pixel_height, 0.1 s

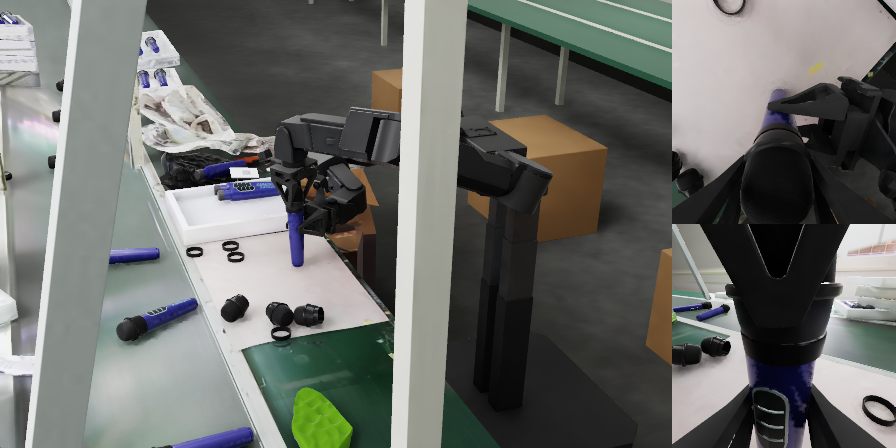R -97 888 1942, -65 -3 -76, -76 0 65, 36. L -97 816 1942, 1 100 3, 62 -3 79, 47. Base. Camera 995, 0 41 91, 100 0 0

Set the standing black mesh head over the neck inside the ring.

R296227107500500500484 L296199177495502500490 B500500500
